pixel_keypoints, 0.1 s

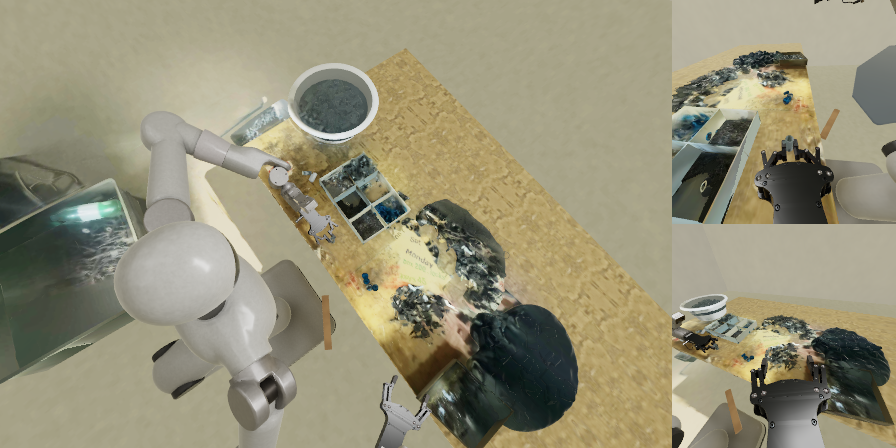R 166 380 714, 49 -72 49, 86 47 -16, 71. L -20 45 1044, 65 74 15, -71 67 -21, 12. Camera 1046, 0 -29 -96

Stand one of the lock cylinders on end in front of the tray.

L470480502492524503497517501
